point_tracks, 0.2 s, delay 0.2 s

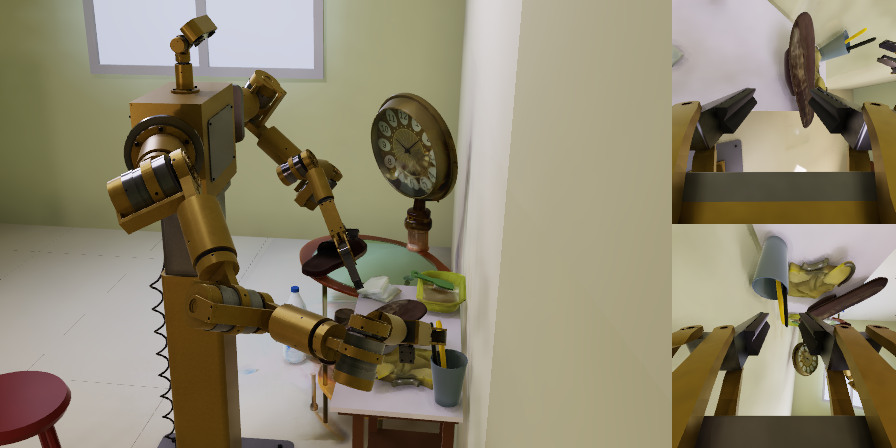R 176 224 1447, 34 19 92, -94 -1 34, 39. L 55 151 1859, 34 87 -36, -14 -33 -93, 69. Camera 899, 0 -94 -34
0: (410.0, 333.9, 1.336)
1: (439.5, 337.9, 1.437)
2: (410.1, 335.9, 1.457)
10: (341.5, 241.8, 1.902)
11: (355.4, 278.5, 1.817)
12: (359.4, 287.5, 1.900)

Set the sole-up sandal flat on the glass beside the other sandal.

0: (410.1, 333.9, 1.336)
1: (439.7, 337.9, 1.437)
2: (409.9, 335.9, 1.457)
10: (310.3, 264.0, 1.875)
11: (332.4, 288.0, 1.773)
12: (334.8, 307.0, 1.844)
